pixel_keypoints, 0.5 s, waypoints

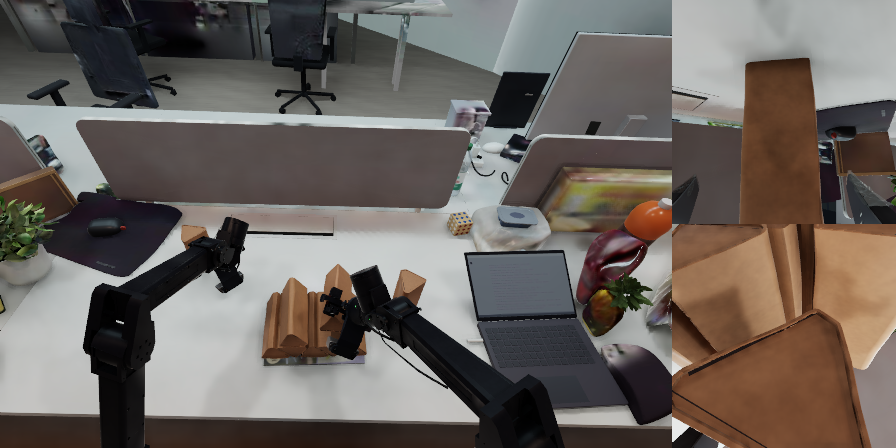R 9 206 823, -44 18 88, -83 -45 -32, 61. L -361 85 952, -55 5 84, -72 48 -50, 87. Camera 878, 3 -69 -72

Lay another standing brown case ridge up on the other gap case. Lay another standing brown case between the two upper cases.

R527640500513640498491631502 L383547499354561497391530501
